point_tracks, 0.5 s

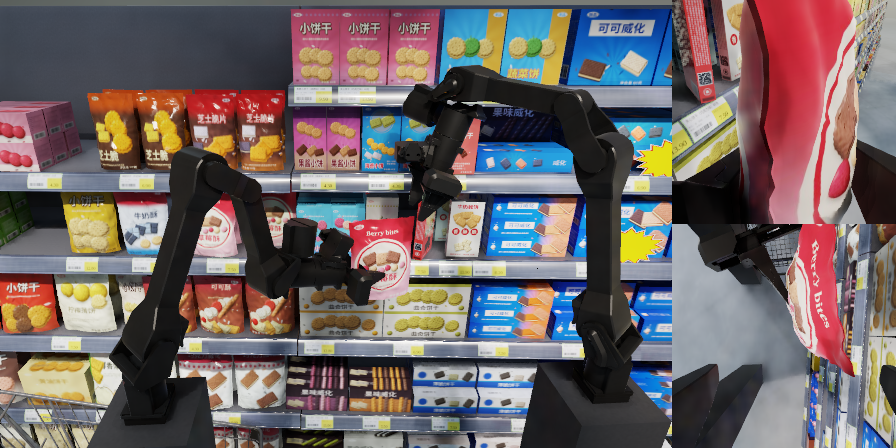R 158 -32 878, -33 88 34, -3 -37 93, 86. L 78 96 949, 89 1 45, 42 34 -84, 38. Camera 538, 0 -92 -39
0: (443.6, 148.7, 0.838)
1: (423.7, 216.9, 0.829)
2: (412.7, 198.5, 0.927)
10: (321.4, 272.3, 0.895)
11: (380.8, 276.3, 0.925)
12: (367.0, 264.4, 0.974)

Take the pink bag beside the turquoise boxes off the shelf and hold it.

0: (443.5, 148.8, 0.838)
1: (423.6, 217.0, 0.829)
2: (412.5, 198.5, 0.927)
10: (334.1, 276.5, 0.880)
11: (394.0, 281.6, 0.906)
12: (383.6, 271.1, 0.947)
